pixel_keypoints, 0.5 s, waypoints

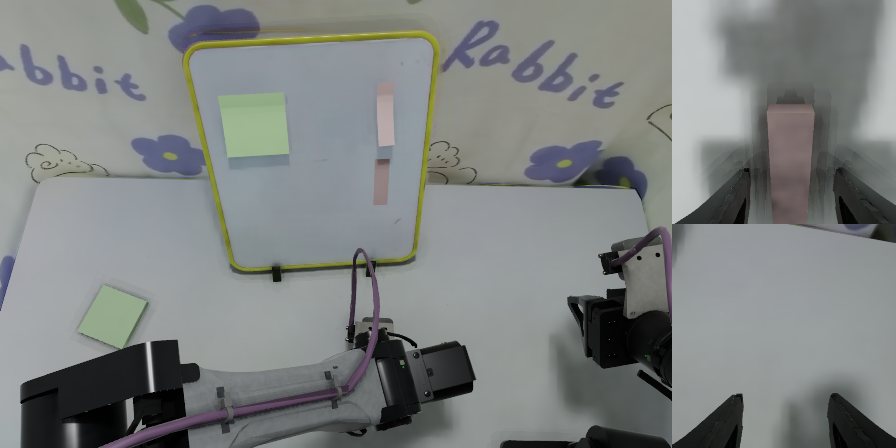R 316 94 582, -9 -23 97, 99 -15 5, 43. L 42 242 670, -1 39 92, 100 5 -1, 43. Camera 728, 0 -38 -92

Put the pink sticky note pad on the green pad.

R832686500730621500784609500 L535747504549757503508753503
